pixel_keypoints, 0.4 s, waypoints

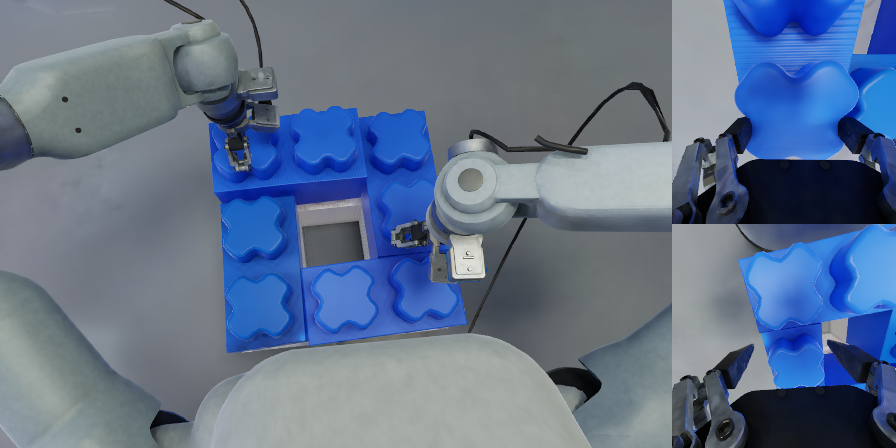R 163 40 825, 0 25 97, -100 0 0, 100. L -172 -145 903, 1 24 97, 13 96 -24, 91. Camera 1205, 0 -25 -97

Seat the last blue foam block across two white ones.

R607510500627533500557534500 L400354522414423523411367515
